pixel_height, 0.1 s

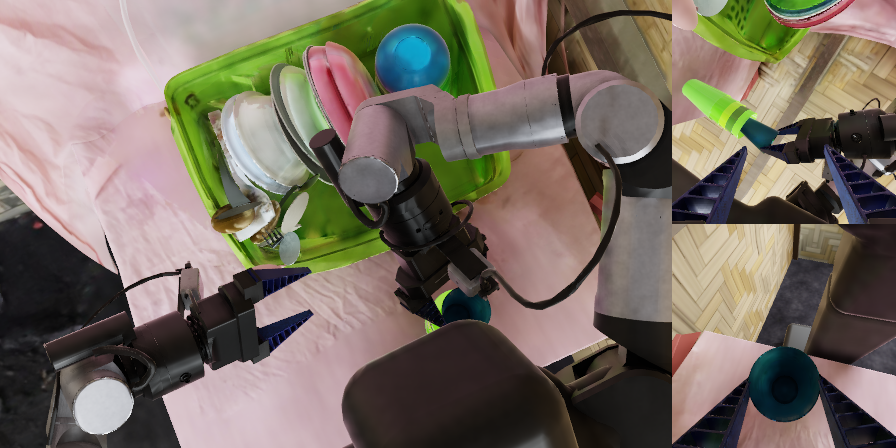R 170 1026 120, 48 65 -59, -77 -1 -64, 65. L -42 997 138, 83 31 46, -1 -82 57, 78. Camera 1278, 0 97 22, 100 0 0

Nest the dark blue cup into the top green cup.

R463311234500500500483 L304293281500500500501
